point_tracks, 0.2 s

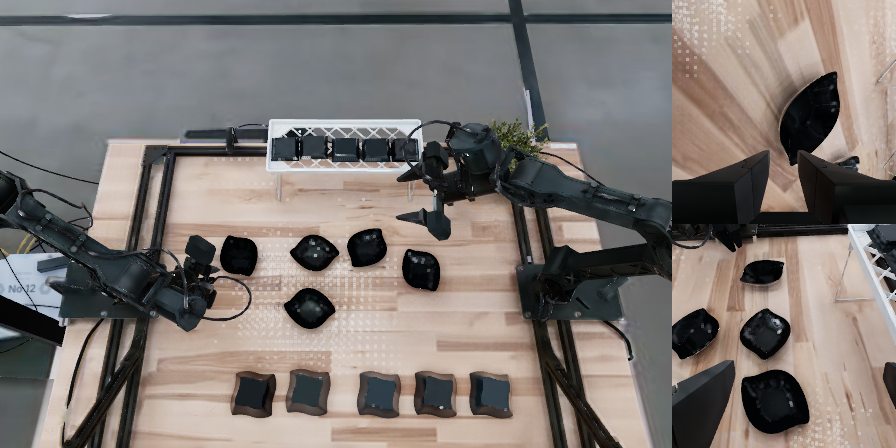R 130 -50 937, -83 18 53, 7 -91 40, 79. L -265 108 1030, 43 -9 90, 38 -88 -27, 21. Camera 1049, 0 -41 -91
0: (462.1, 184.8, 0.874)
1: (402.4, 221.3, 0.917)
2: (402.9, 176.1, 0.957)
10: (171.4, 285.8, 0.922)
11: (215.8, 266.2, 1.024)
12: (209.8, 282.5, 1.036)

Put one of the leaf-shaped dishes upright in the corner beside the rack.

0: (462.1, 184.8, 0.874)
1: (402.4, 221.4, 0.917)
2: (402.9, 176.0, 0.957)
10: (187.6, 289.0, 0.938)
11: (224.3, 266.0, 1.045)
12: (218.2, 282.4, 1.056)
